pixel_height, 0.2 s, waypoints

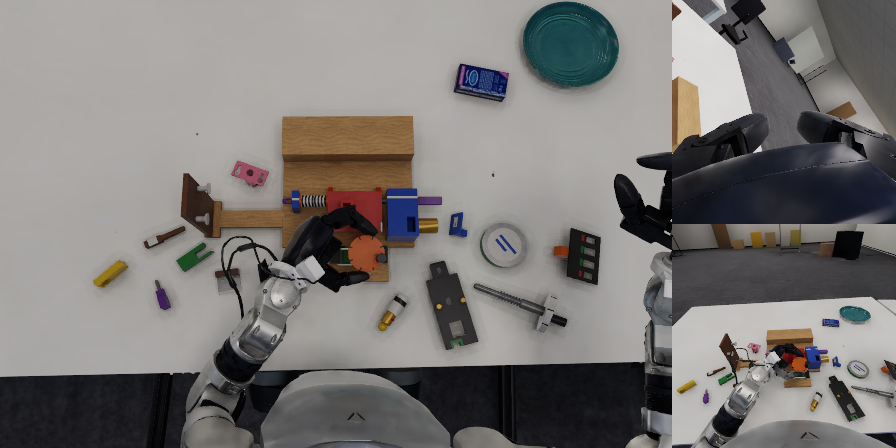R 302 470 162, -80 4 60, 30 -84 46, 21, tips -19 65 119, -19 102 118, -53 46 56. L 47 726 119, 94 30 -15, 18 -10 98, 54, tips 12 52 125, 16 122 124, 51 52 62. Camera 832, 0 98 22, 100 0 0

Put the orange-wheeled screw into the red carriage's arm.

R633170362500500500506t500501500i500500500 L367253103500500500485i500500500
